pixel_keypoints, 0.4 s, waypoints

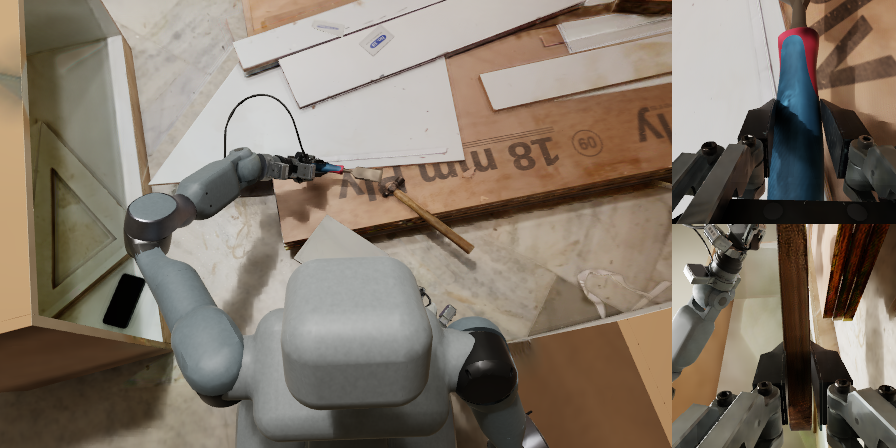R 110 174 1318, -77 -61 21, 0 32 95, 14. L -34 -176 1400, 73 -8 68, -11 97 23, 29. Camera 1367, 0 -32 -95

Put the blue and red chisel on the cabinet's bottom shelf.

R569626500537587505536588495 L437438519468419501467410504
